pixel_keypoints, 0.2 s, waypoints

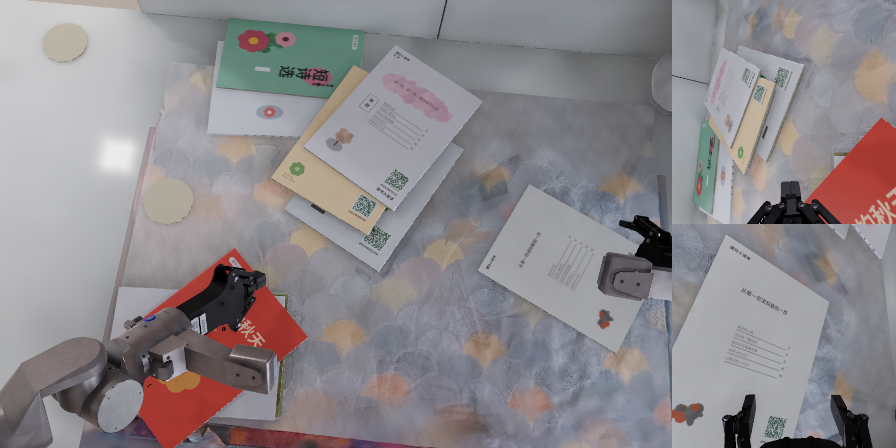R 393 40 939, -29 -22 93, 20 -97 -17, 70. L -104 73 910, 59 -36 72, 0 89 45, 0. Camera 962, 0 -34 -94

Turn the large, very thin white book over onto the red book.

R857574491790595492787505493 L415613511478564506476544509
